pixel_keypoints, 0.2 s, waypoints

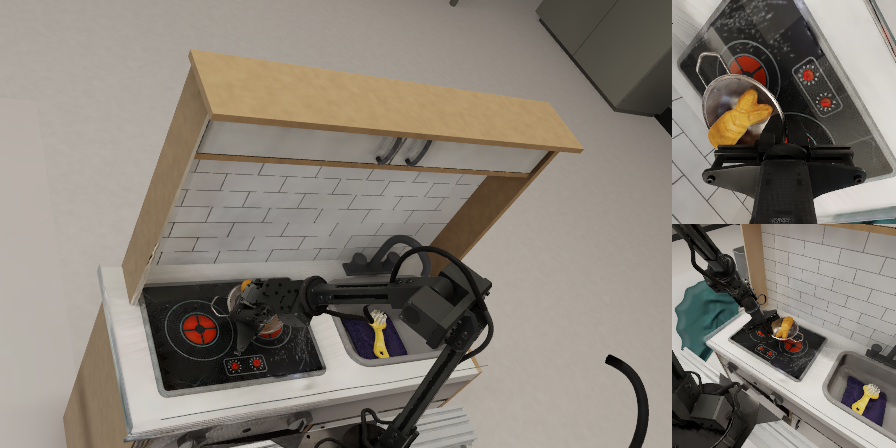R -132 157 986, -32 39 86, -35 80 -49, 7. Camera 912, 42 -63 -65

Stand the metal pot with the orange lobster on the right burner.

R449624534433649529428666533
